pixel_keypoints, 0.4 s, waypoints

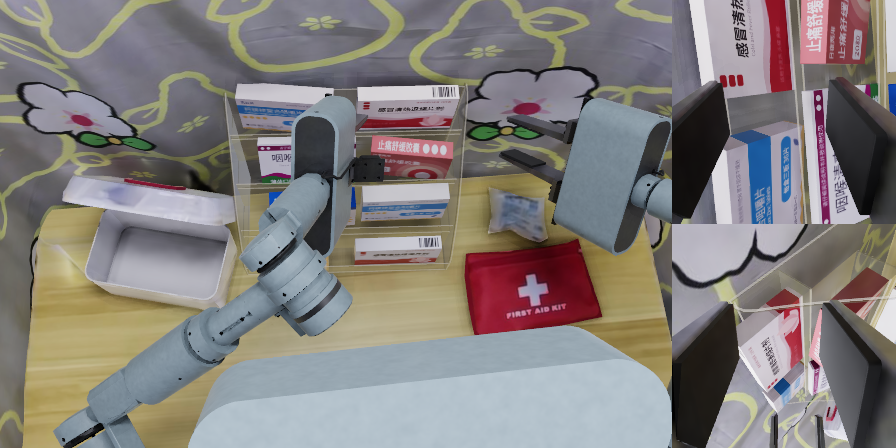R 231 -108 819, -57 -41 71, -8 89 45, 40. L 21 -104 812, 26 -40 88, -4 91 42, 50. Camera 1020, 0 -34 -94

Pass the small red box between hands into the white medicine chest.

R761423500686342501677404499 L418515515416517518415433530
